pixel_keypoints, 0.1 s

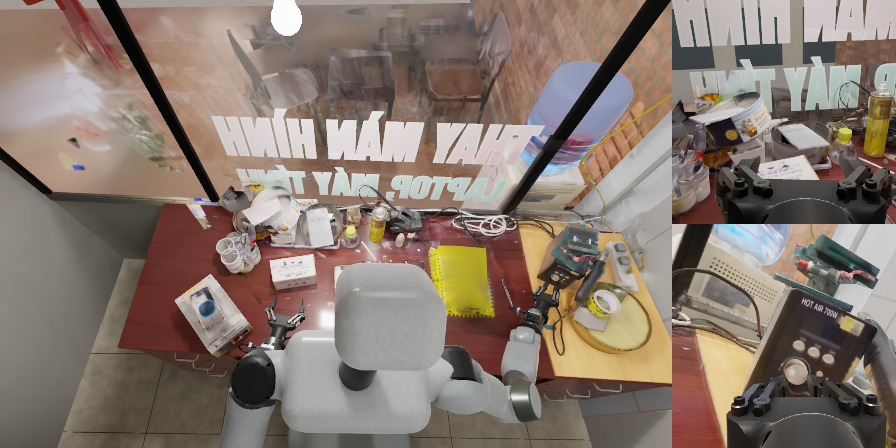R 869 227 1416, 61 -64 47, 71 19 -67, 27. L -158 256 1234, 18 -68 71, 98 15 -10, 89. Camera 1423, -2 -52 -86

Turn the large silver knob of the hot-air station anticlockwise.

R706618499708581502725589495
